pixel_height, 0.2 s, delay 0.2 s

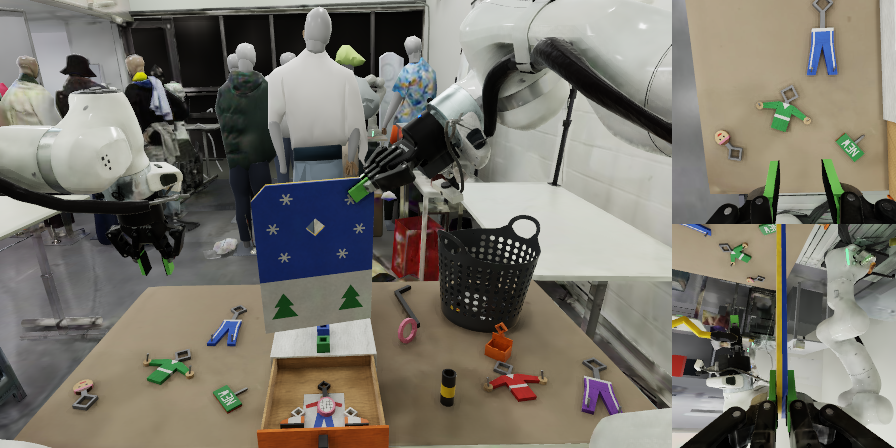R 31 177 652, -81 58 -11, 21 11 -97, 9. L -355 342 726, -1 97 22, 100 1 1, 36. Camera 611, -1 34 94, 100 2 0

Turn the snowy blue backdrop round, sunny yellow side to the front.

R352215413529445504491 L158267269500500500499
